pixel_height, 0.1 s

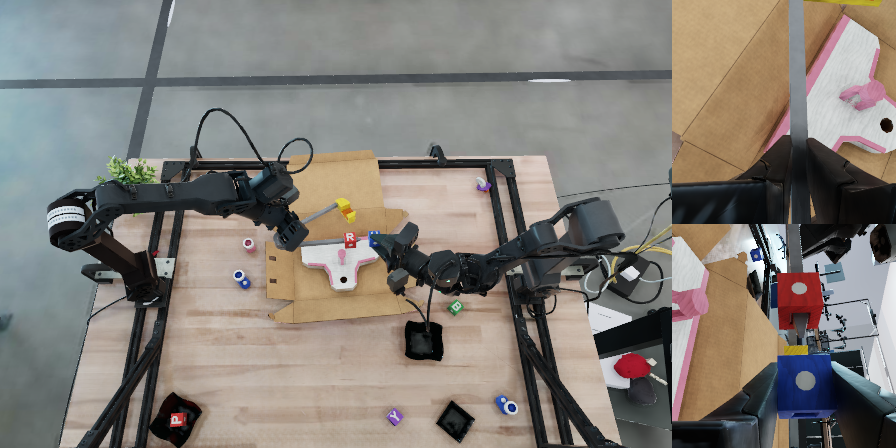R 88 890 380, -81 16 57, -2 -97 25, 26. L -94 899 428, 52 84 14, 56 -22 -80, 9. Camera 1041, 0 90 43, 100 0 0

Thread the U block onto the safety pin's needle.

R374241153501499500488 L297224142500500500491
